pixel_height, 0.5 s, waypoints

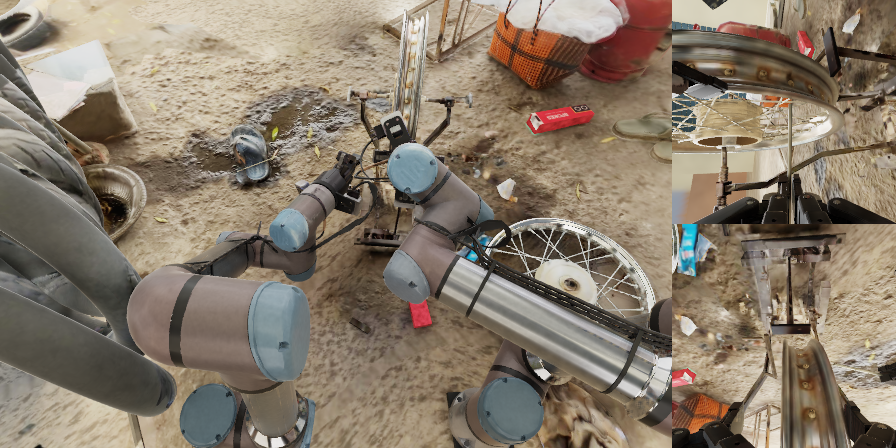R 164 698 620, 15 69 71, -99 4 17, 87. L 48 762 667, 47 24 85, -8 97 -23, 5. Camera 1092, 0 85 53, 100 0 0

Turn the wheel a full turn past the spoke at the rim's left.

R413123476507500498499 L355160331500500500495
